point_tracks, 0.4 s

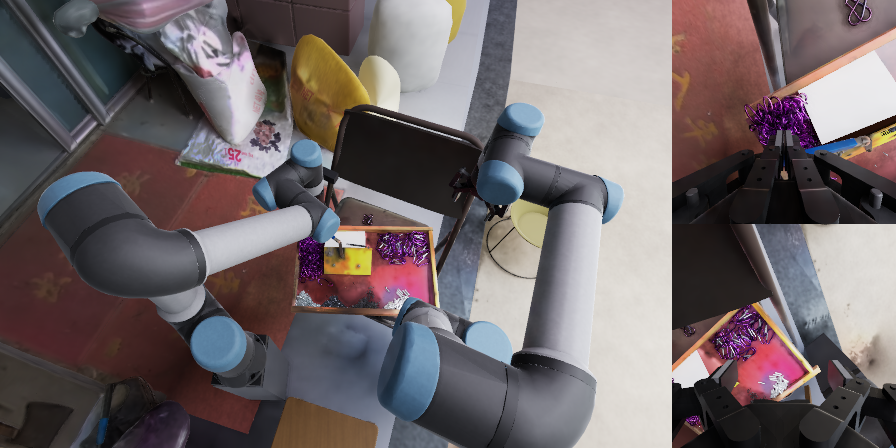R 346 -41 893, 0 53 85, 74 57 -36, 85. L -69 -24 1095, 1 52 85, 87 42 -27, 1. Camera 1062, -2 -52 -86
0: (488.8, 177.4, 0.791)
1: (453.9, 196.7, 0.912)
2: (490.0, 219.4, 0.874)
10: (311.2, 193.6, 0.992)
11: (316.9, 217.7, 1.092)
12: (311.1, 214.9, 1.097)

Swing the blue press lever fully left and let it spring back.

0: (488.8, 177.5, 0.791)
1: (453.8, 196.7, 0.912)
2: (490.0, 219.4, 0.874)
10: (302.8, 199.9, 0.996)
11: (309.4, 222.6, 1.097)
12: (303.6, 220.8, 1.101)
